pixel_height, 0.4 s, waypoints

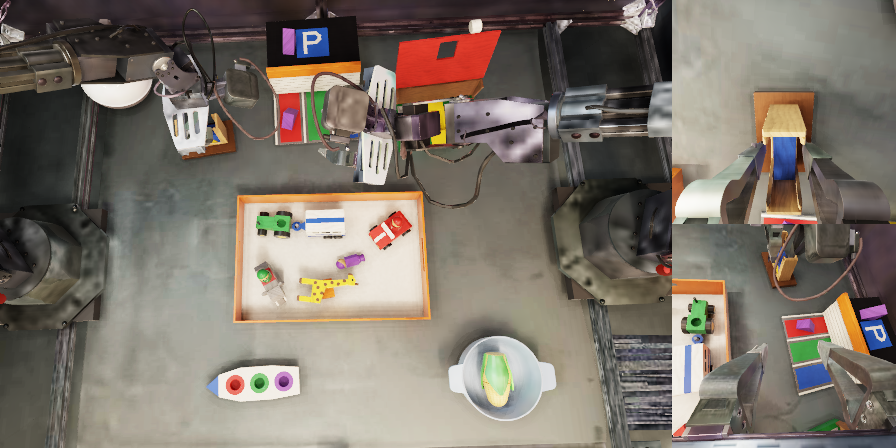R -24 591 275, -74 63 25, 10 -27 96, 53. L -243 684 319, 0 100 0, -17 0 99, 33. Camera 725, -2 98 22, 100 2 0

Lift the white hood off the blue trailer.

R338218073467492463501 L202131041500500500501
